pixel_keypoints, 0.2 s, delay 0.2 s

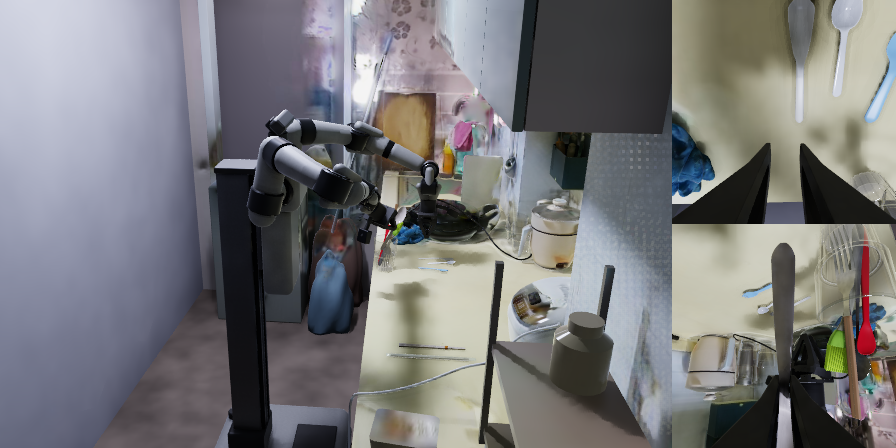R 186 9 1992, 56 49 67, -64 -27 72, 8. L 327 37 2201, 1 94 35, -17 34 -92, 21. Base. Camera 882, 0 -94 -34

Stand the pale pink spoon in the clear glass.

R532473515555492518551491514 L592468500590519498590511502 B500500500
